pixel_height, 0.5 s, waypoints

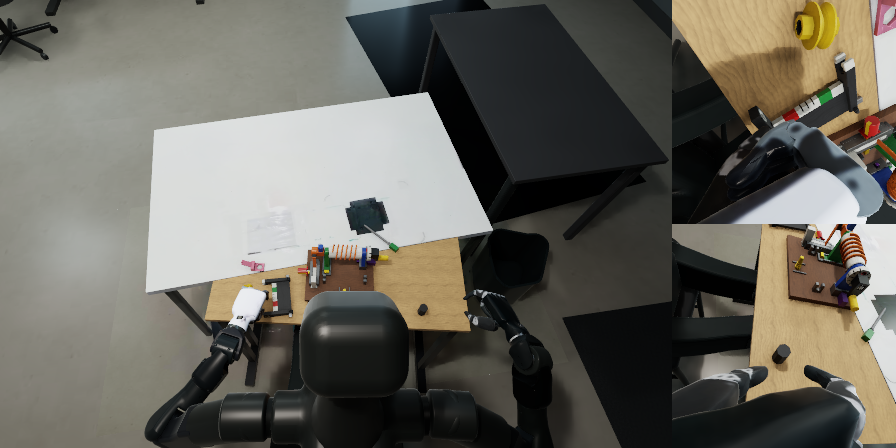R 372 1076 390, -70 68 24, 4 -29 96, 31, tips -22 104 164, -24 155 181, -27 98 112, -47 103 114, -64 103 107. L -226 1218 446, 43 88 18, 29 -32 90, 27, tips 48 109 158, 49 160 162, 42 111 103, 62 113 95, 77 117 89. Camera 1272, 0 85 52, 100 0 0

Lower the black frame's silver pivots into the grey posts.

R466306194500500500505t500500500i500499500m500500500 L260311044465472448495t500499500
